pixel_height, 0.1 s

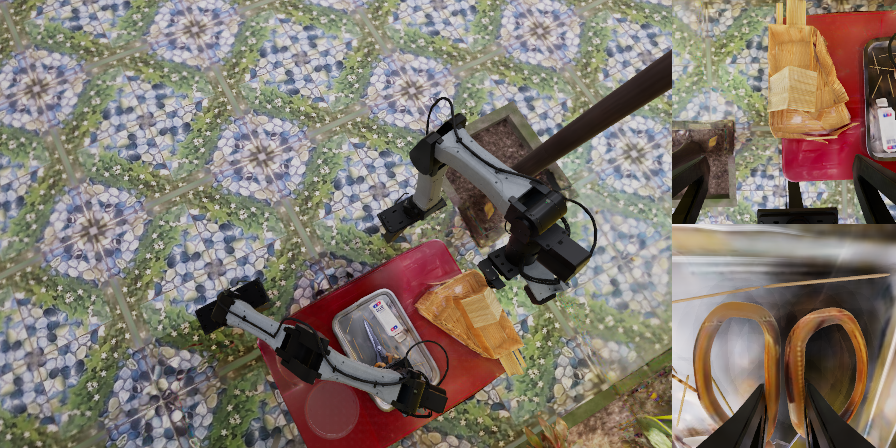R 157 1091 -187, 0 100 1, -87 0 -49, 27. L 392 816 67, 19 92 -35, -89 1 -46, 98. Camera 1116, 0 98 22, 100 0 0

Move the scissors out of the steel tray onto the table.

R390371054500500501493 L495278282503495502491
